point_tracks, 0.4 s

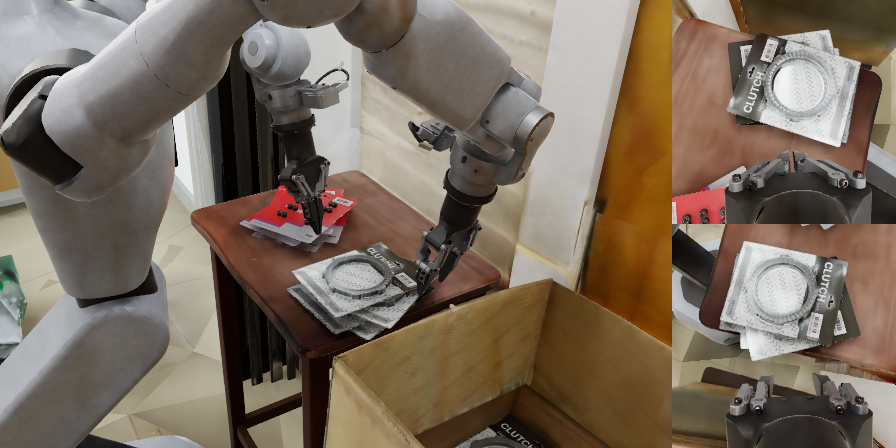R 140 86 976, -18 75 64, 71 -35 61, 48. L -31 8 1120, 19 93 32, -64 37 -67, 5. Camera 651, 1 -86 -50
0: (455.9, 221.4, 0.899)
1: (417.0, 292.9, 0.955)
2: (445.9, 273.8, 0.997)
10: (302.3, 160.4, 1.081)
11: (312.4, 231.8, 1.111)
12: (322.3, 226.2, 1.128)

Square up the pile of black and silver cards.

0: (451.9, 223.0, 0.914)
1: (414.9, 295.0, 0.966)
2: (441.3, 275.4, 1.010)
10: (301.2, 166.1, 1.077)
11: (310.4, 236.9, 1.111)
12: (319.8, 231.6, 1.126)
